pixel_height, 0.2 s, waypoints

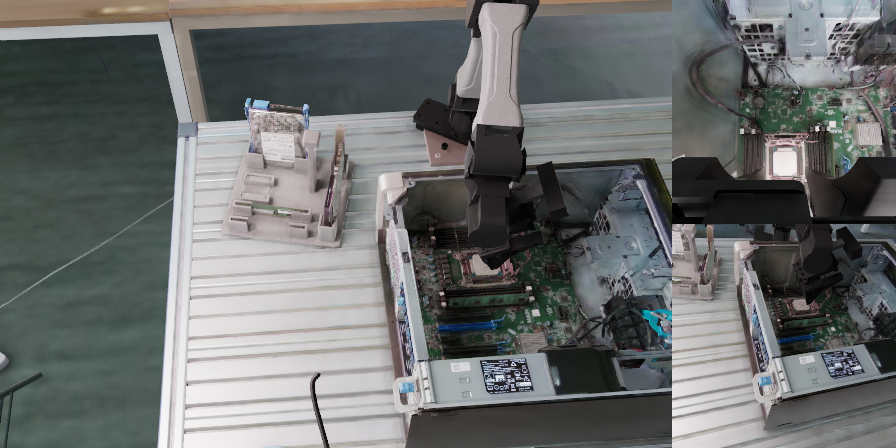R 258 1043 717, 42 91 2, 6 0 -100, 59. Camera 1119, 0 80 59, 100 0 0

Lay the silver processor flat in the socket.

R489252070498499500501
